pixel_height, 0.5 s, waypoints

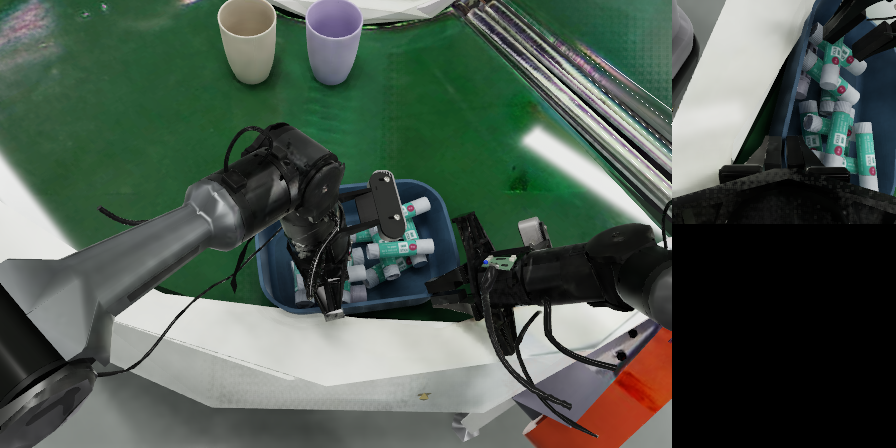R 159 660 268, -64 75 17, -35 -49 80, 4. L 24 646 288, 16 99 2, -20 1 98, 27. Camera 730, 5 88 47, 100 -6 0

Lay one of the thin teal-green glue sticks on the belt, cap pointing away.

R441292071500500500497 L327276066499501501499
